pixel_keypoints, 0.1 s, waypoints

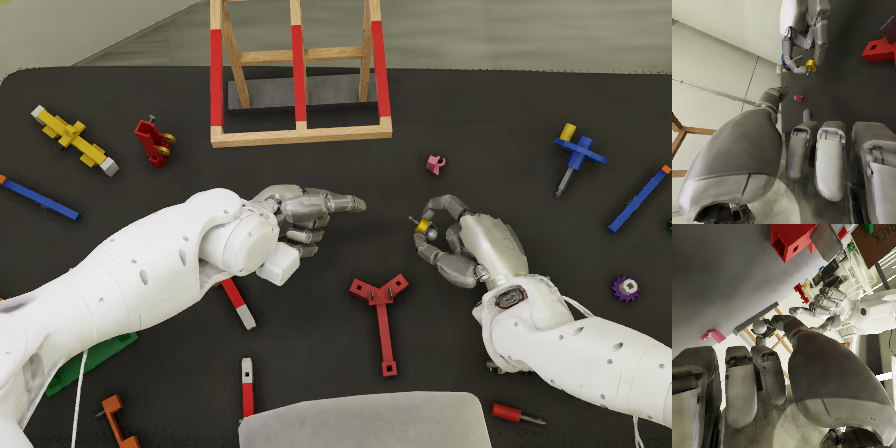R 127 5 995, -73 -18 66, -43 87 -23, 20, tips -46 -77 195, -45 -105 196, -28 -73 99, -8 -77 94, 10 -85 84. L 25 -20 962, 97 8 23, -23 2 97, 40, tips -51 69 196, -51 119 194, -28 77 99, -7 79 94, 11 85 83. Camera 1015, 0 -32 -95

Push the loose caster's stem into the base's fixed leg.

R648519507577484498573501502t500500500 L470481536546496526556485527i500500500
